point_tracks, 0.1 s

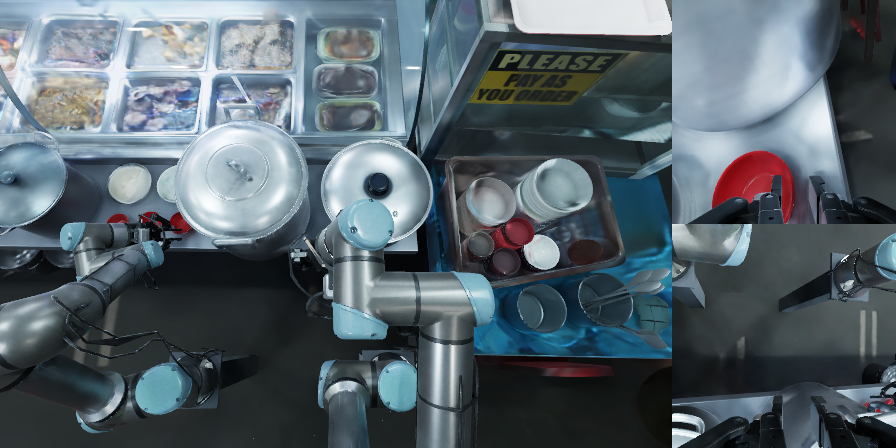R -51 88 798, -32 29 90, -95 -8 -31, 26. L -537 35 1245, 58 1 81, -3 100 1, 26. Camera 1242, 0 -30 -95
0: (329.2, 252.7, 0.690)
1: (322.8, 265.3, 0.805)
2: (302.1, 264.2, 0.791)
10: (141.1, 235.0, 1.148)
11: (176.9, 241.2, 1.246)
12: (177.2, 227.6, 1.245)

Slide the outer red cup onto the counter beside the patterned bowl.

0: (329.1, 252.7, 0.689)
1: (322.7, 265.2, 0.805)
2: (302.2, 264.2, 0.791)
10: (134.8, 233.7, 1.125)
11: (171.7, 240.1, 1.223)
12: (171.9, 226.2, 1.223)
